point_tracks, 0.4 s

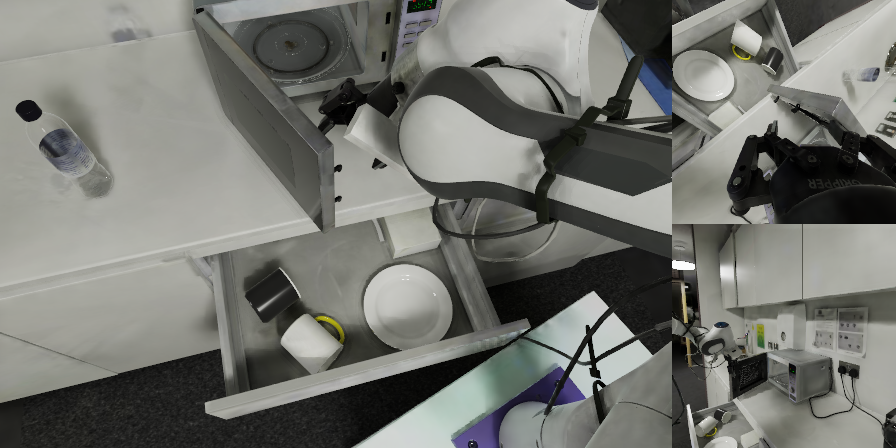R 19 -109 620, -46 25 85, -83 -46 -31, 88. Camera 1118, -1 -46 -89
0: (397.9, 108.4, 0.517)
1: (379.4, 166.9, 0.637)
2: (318.0, 128.0, 0.603)

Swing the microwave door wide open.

0: (358.7, 131.9, 0.507)
1: (345.0, 189.9, 0.624)
2: (277.3, 161.5, 0.581)
